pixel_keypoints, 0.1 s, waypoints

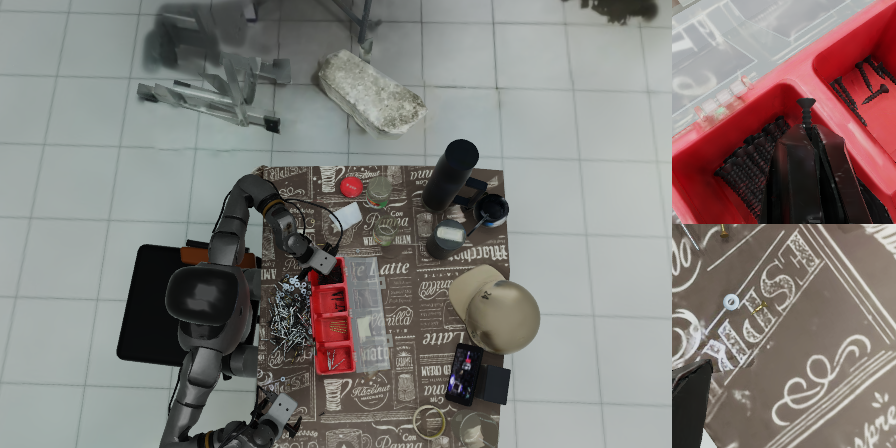R -127 459 1294, 27 -13 95, 81 56 -16, 82. L -13 140 1404, 61 56 56, -52 82 -25, 1. Camera 1476, -1 -25 -97

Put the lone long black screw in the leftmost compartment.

R430817492433764494465802494 L463552510493582511495576510
